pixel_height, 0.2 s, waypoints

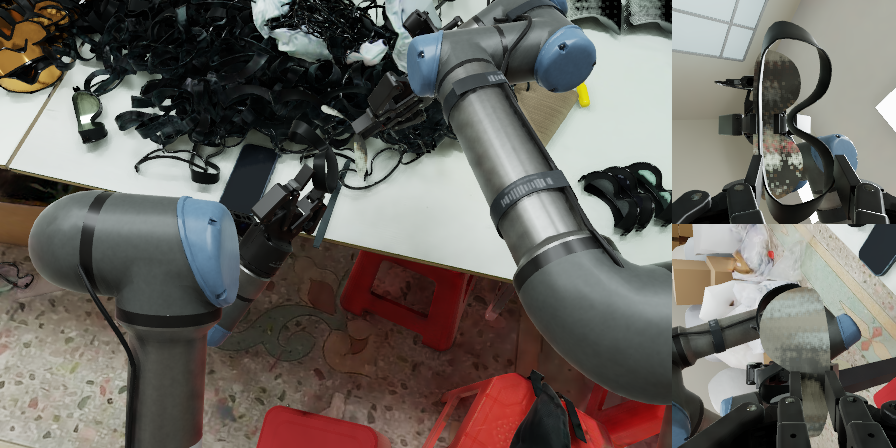R 51 706 551, -79 51 -34, 45 86 24, 18. L -19 736 483, 58 -56 59, -52 -81 -27, 49. Camera 997, 1 88 48, 100 -1 0

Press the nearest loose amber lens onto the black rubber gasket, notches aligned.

R357130290493499505482 L317177261500500500460
